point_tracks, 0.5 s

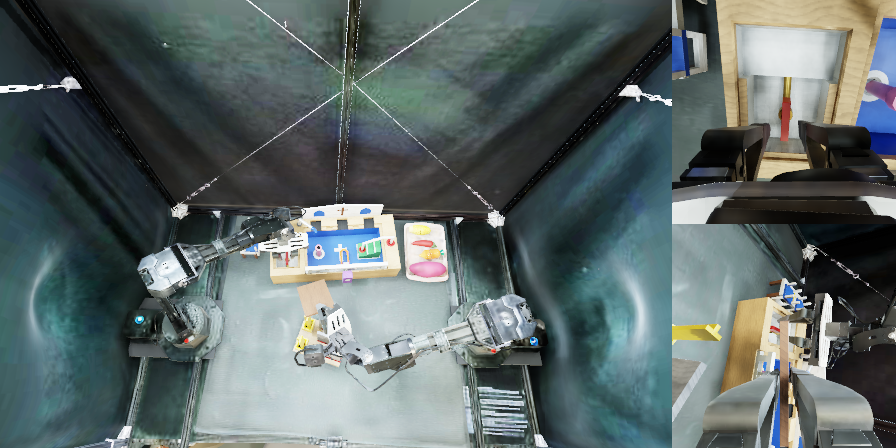R -43 230 1001, -58 -38 72, -14 -82 -55, 6. L -165 110 1222, -4 45 89, 99 -10 9, 26. Camera 1249, 3 -43 -90
0: (346.6, 335.2, 0.915)
1: (320.9, 311.9, 1.008)
2: (319.3, 305.3, 0.994)
10: (283.0, 242.7, 1.115)
11: (293.1, 256.5, 1.224)
12: (279.2, 257.9, 1.220)

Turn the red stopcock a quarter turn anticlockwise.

0: (334.5, 318.4, 0.936)
1: (312.4, 296.3, 1.032)
2: (310.7, 291.2, 1.021)
10: (267.4, 233.4, 1.080)
11: (279.6, 247.2, 1.191)
12: (265.6, 250.3, 1.185)
